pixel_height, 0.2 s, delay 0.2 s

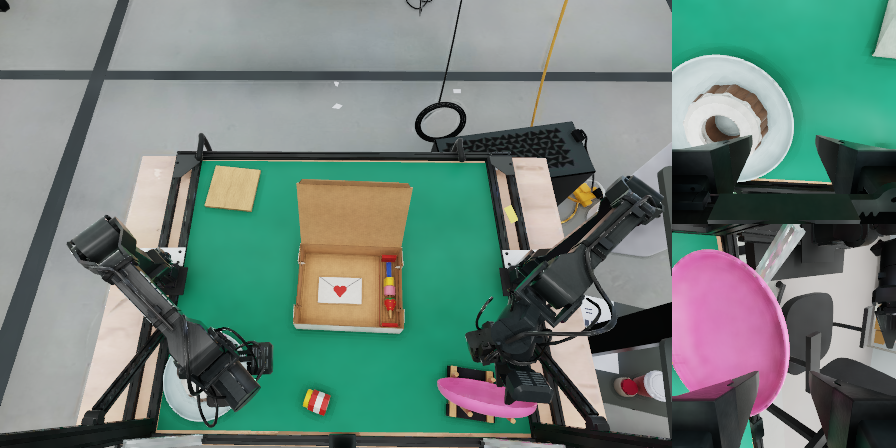R 307 790 12, -7 69 -72, -6 -73 -69, 39. L -228 908 70, 0 100 0, 100 0 5, 64. Camera 1012, -1 91 40, 100 1 0

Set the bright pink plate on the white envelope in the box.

R505390222500500500501 L226369103500513500493
